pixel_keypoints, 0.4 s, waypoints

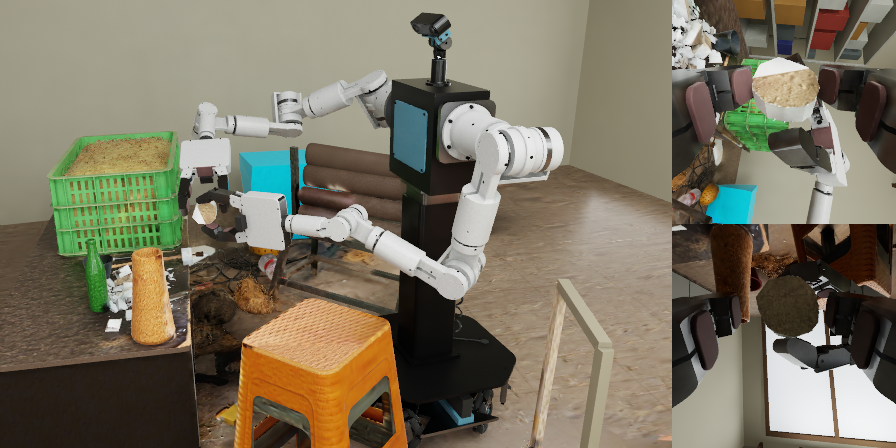R -392 -45 1958, 10 76 -64, 99 -10 4, 101. L -387 -32 1937, -88 -9 46, -8 -93 -35, 63. Base. Camera 926, 0 -94 -34

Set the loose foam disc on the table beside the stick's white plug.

R371439496357484496381481496 L402492502367470503371506501 B500500500
